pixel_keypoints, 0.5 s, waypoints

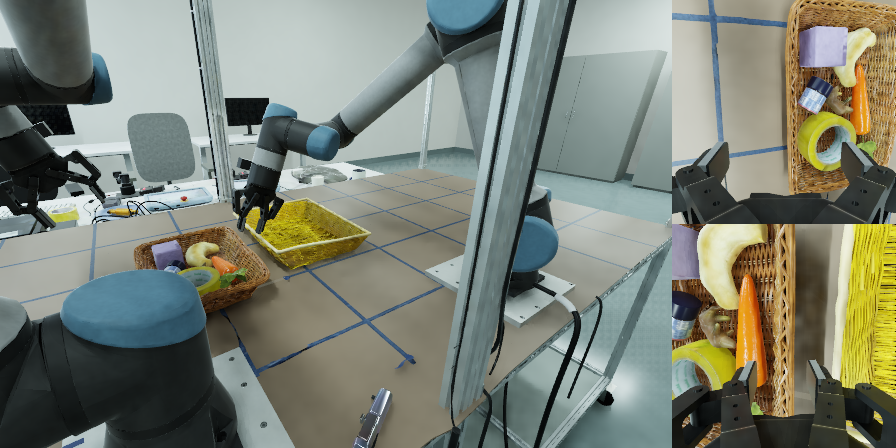R -217 5 817, -30 94 16, 76 13 63, 40. L -499 -25 617, 29 78 55, 77 -54 35, 85. Camera 440, 0 -93 -38

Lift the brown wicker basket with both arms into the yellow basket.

R428435500406500503425505497 L242460570311510564257556563
